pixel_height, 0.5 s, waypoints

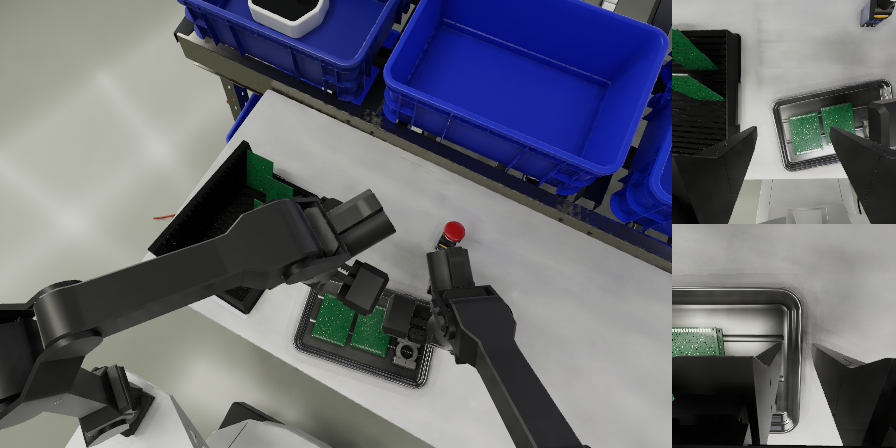R 178 747 110, 5 99 10, 95 -2 -30, 27. L -8 621 187, 13 97 22, 88 -1 -48, 66. Camera 770, 1 92 39, 100 -1 0

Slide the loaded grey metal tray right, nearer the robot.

R434335016500501500473 L325269149500500500500
